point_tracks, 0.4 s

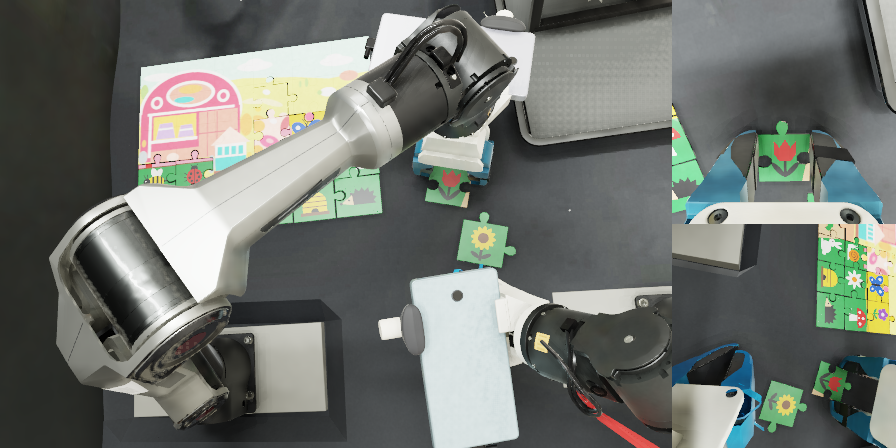R 114 87 659, -38 -4 92, -13 -99 -10, 0. L 139 -66 705, 18 11 98, 96 18 -20, 46. Camera 703, -16 -21 -96
0: (507.1, 322.8, 0.549)
1: (438.4, 310.4, 0.660)
2: (436.4, 293.0, 0.658)
10: (453.0, 144.8, 0.588)
11: (479.5, 173.5, 0.699)
12: (424.6, 164.9, 0.712)

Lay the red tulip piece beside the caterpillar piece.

10: (431.4, 127.8, 0.559)
11: (468.1, 152.2, 0.667)
12: (414.1, 147.7, 0.682)
